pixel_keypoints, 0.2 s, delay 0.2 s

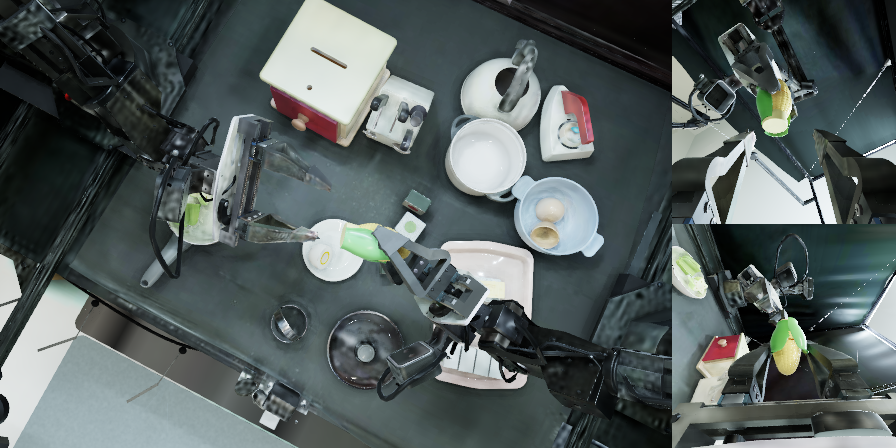R 51 19 481, -81 -58 -12, 15 -1 -99, 44. L -23 -15 488, 88 39 -27, 27 -88 -40, 51. Camera 717, 0 -12 -99

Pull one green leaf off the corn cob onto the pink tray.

R631617500543526456548527546 L409436501507452503489539513
